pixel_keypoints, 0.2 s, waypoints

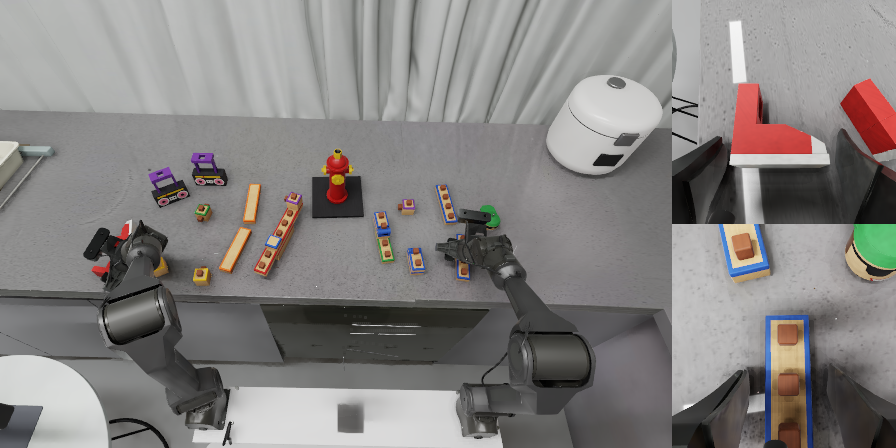R 321 68 980, 7 7 99, 99 13 -8, 58. L -532 103 953, -66 29 69, 24 -79 56, 83. Camera 870, 0 -55 -83

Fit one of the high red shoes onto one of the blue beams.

R640540501613537500641543501 L300545499297536501272592497
